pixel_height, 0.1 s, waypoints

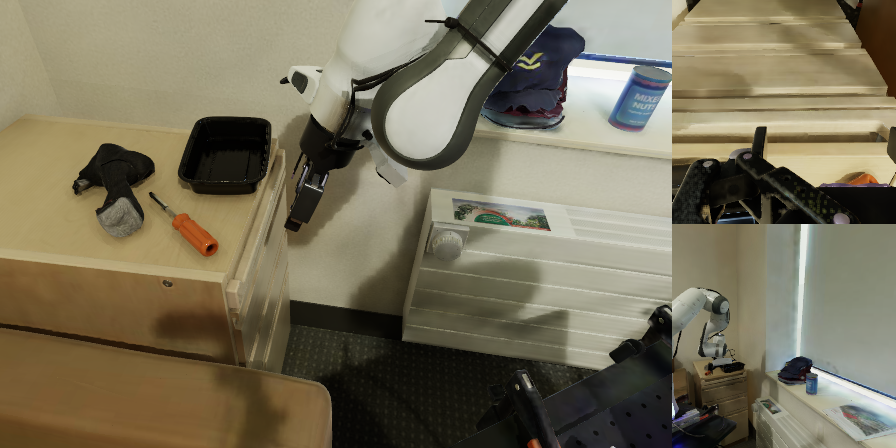R -38 434 514, -34 94 4, -11 0 -99, 87. Camera 483, 4 67 74, 100 -5 0

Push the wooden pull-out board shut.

done
